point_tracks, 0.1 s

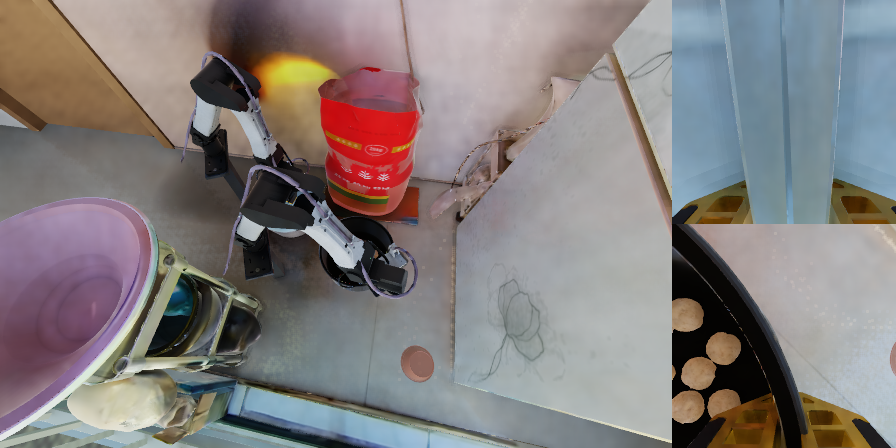R 136 163 813, 37 25 89, 56 70 -44, 5. L -193 -98 1038, 4 44 90, 91 36 -21, 26. Camera 1050, -5 -44 -90
0: (370.4, 274.1, 0.706)
1: (378.0, 274.3, 0.818)
2: (383.2, 280.7, 0.808)
10: (279.3, 180.7, 0.930)
11: (291.5, 200.9, 1.033)
12: (281.2, 196.9, 1.043)

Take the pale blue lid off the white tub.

0: (374.9, 265.0, 0.658)
1: (386.0, 269.6, 0.765)
2: (390.4, 275.1, 0.755)
10: (263.9, 180.1, 0.902)
11: (275.1, 200.6, 1.006)
12: (271.1, 198.3, 1.012)
